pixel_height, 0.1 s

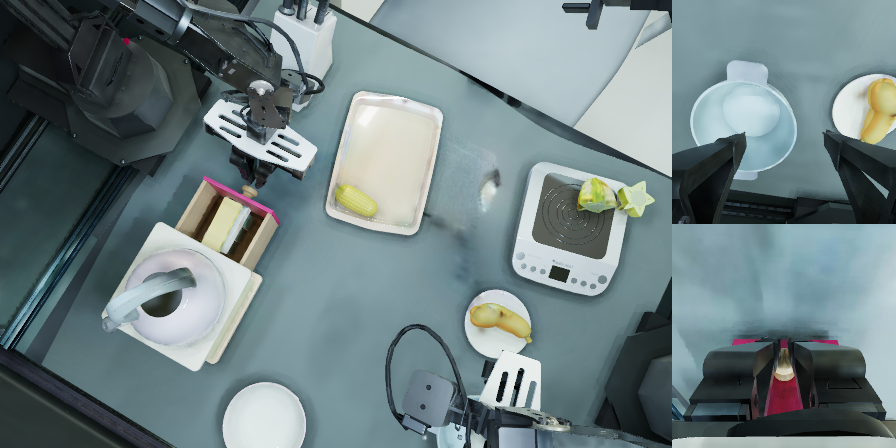R -125 708 197, -18 95 -27, 88 3 -47, 5. L 181 653 -118, 1 100 1, 31 -1 95, 61. Camera 766, -1 98 18, 100 1 0

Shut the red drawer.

R247194059500499500499 L483410113500500500501
